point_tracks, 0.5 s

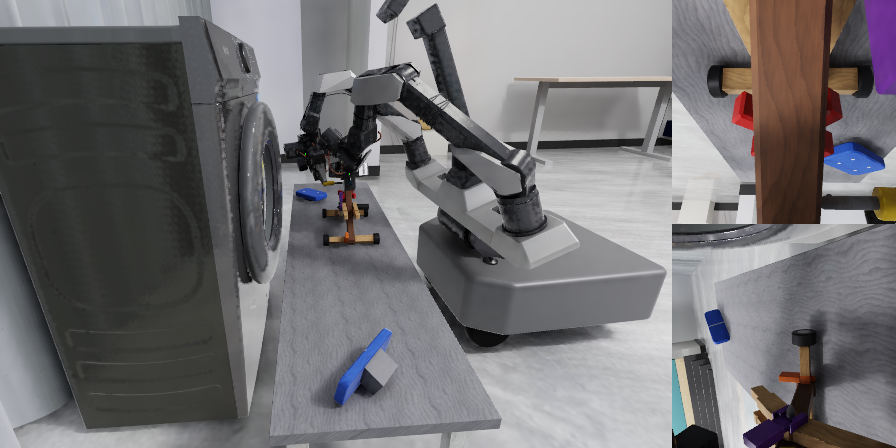R -34 -139 1207, 28 76 -58, 1 60 80, 11. L 35 -152 1187, -3 18 98, -100 4 -4, 19. Camera 770, -1 -93 -37
0: (316.3, 157.1, 1.276)
1: (325.4, 178.0, 1.194)
2: (325.7, 184.7, 1.219)
10: (349.4, 163.7, 1.069)
11: (340.9, 176.7, 1.186)
12: (353.0, 176.3, 1.188)

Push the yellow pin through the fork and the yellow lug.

0: (318.9, 157.3, 1.278)
1: (328.3, 179.3, 1.200)
2: (328.5, 183.6, 1.216)
10: (349.4, 163.7, 1.069)
11: (343.9, 176.6, 1.187)
12: (350.1, 176.4, 1.187)
